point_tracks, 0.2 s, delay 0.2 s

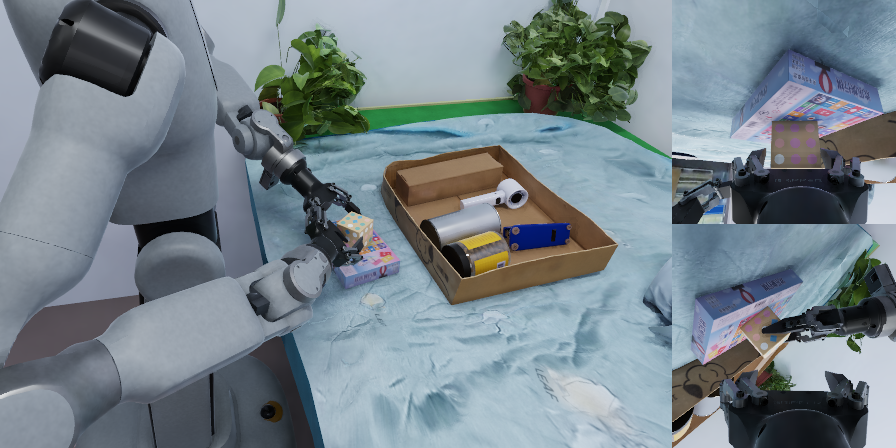R 19 -6 921, 32 -38 86, -64 -76 -10, 86. L 38 15 1008, 71 70 -10, 57 -48 66, 71. Camera 679, 1 -80 -60
0: (324.4, 247.7, 0.817)
1: (363.3, 241.8, 0.926)
2: (328.2, 200.0, 0.916)
10: (314.1, 191.7, 1.020)
11: (365.6, 220.7, 1.038)
12: (342.0, 242.1, 0.978)

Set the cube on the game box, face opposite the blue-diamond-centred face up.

0: (324.5, 247.5, 0.817)
1: (363.3, 241.7, 0.926)
2: (328.3, 199.9, 0.915)
10: (313.8, 190.4, 1.020)
11: (361.2, 223.0, 1.023)
12: (347.6, 234.7, 0.985)
